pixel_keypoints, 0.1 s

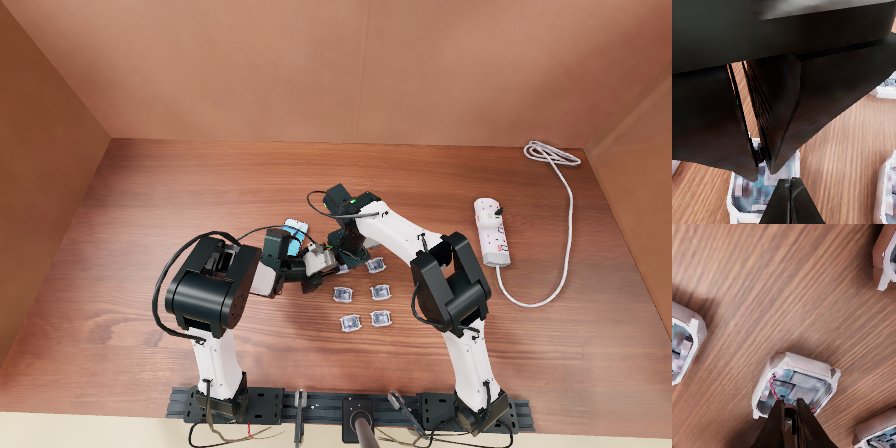R 17 98 886, -18 54 82, 52 76 -39, 6. L -5 120 885, 86 5 51, 22 86 -46, 0. Camera 859, 2 -47 -88

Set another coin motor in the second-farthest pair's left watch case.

R515524517505556513509564516 L456571504498575506496565506
